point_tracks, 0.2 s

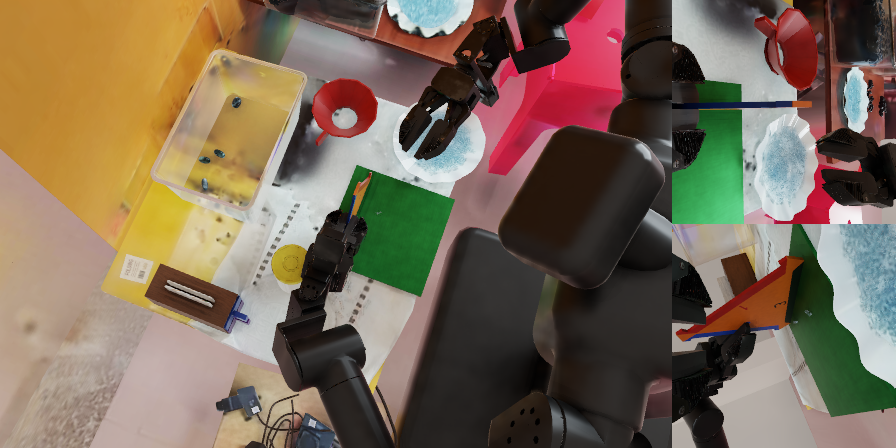R 147 -141 1283, -58 82 5, 68 52 -52, 21. L 25 -7 1288, 31 -62 72, 93 35 -10, 4. Camera 1317, 0 -31 -95
0: (451.2, 96.3, 1.277)
1: (405.9, 144.0, 1.294)
2: (422.2, 154.0, 1.273)
10: (329.2, 262.0, 1.202)
11: (355.2, 222.3, 1.287)
12: (343.2, 217.9, 1.289)

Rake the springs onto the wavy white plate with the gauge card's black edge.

0: (471.7, 97.9, 1.275)
1: (422.6, 141.9, 1.292)
2: (437.4, 151.9, 1.266)
10: (329.2, 261.9, 1.201)
11: (354.1, 221.9, 1.287)
12: (344.3, 218.3, 1.289)
